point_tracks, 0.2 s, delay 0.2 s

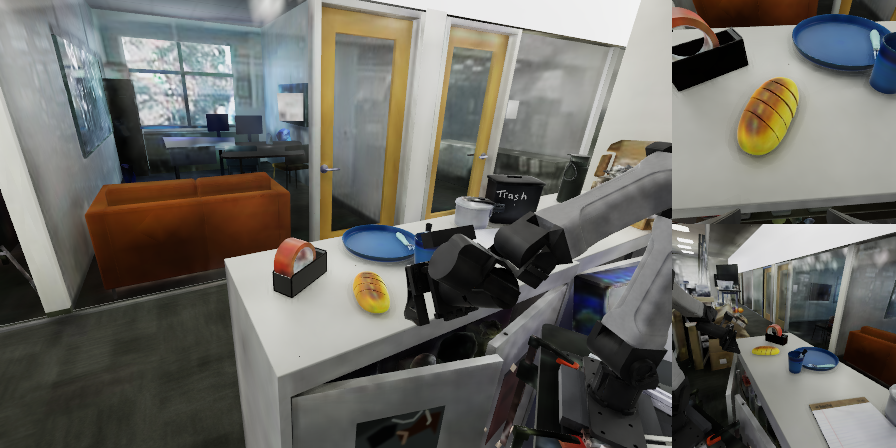R 170 166 619, -37 18 91, 91 -12 39, 74. Camera 434, 2 -93 -37
0: (472.4, 316.1, 0.510)
1: (404.6, 316.9, 0.601)
2: (444.2, 305.6, 0.638)

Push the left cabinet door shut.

0: (511.6, 347.1, 0.489)
1: (443.8, 344.2, 0.581)
2: (450.5, 339.6, 0.593)
